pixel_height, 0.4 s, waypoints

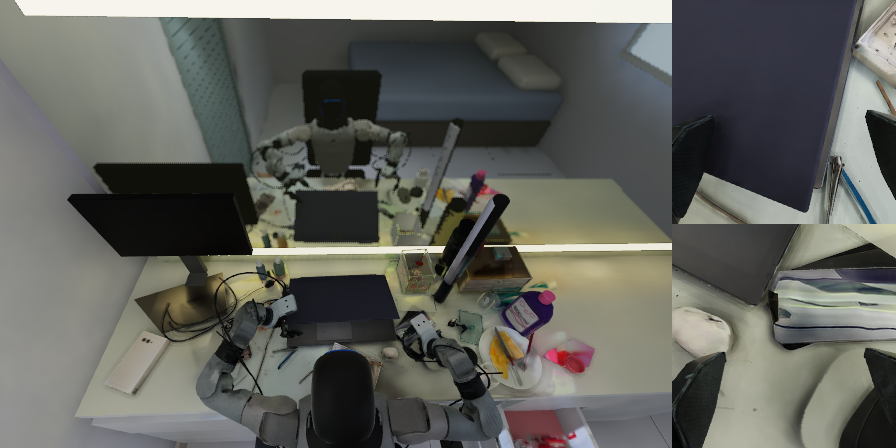R 263 927 317, -25 86 46, 86 -2 50, 78. L -110 896 369, 67 72 20, 32 -4 -94, 82. Camera 995, 1 76 65, 100 -2 0

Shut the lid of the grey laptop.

R424341073496509500495 L295328069493502506500
